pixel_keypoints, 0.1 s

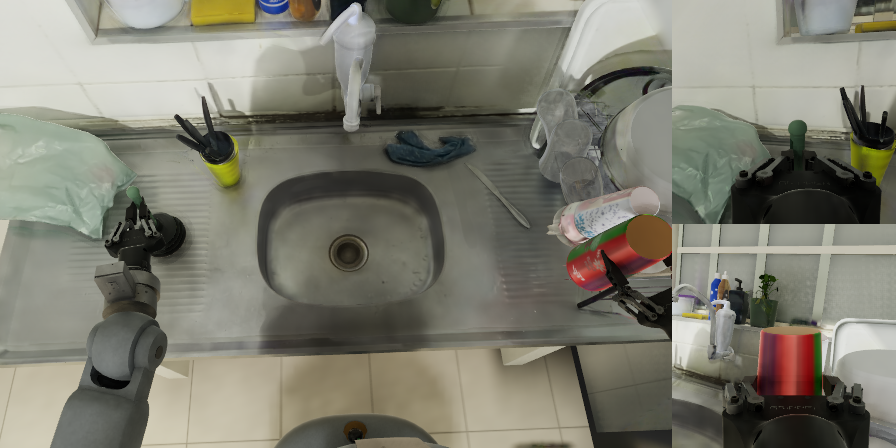R 434 31 725, -37 -85 38, 92 -38 5, 73. L -358 -41 883, -21 -74 64, 98 -17 12, 11. Camera 955, 0 -41 -91

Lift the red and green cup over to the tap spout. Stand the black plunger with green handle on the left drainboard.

R844639485767544486817512485 L287563481298482481286484482
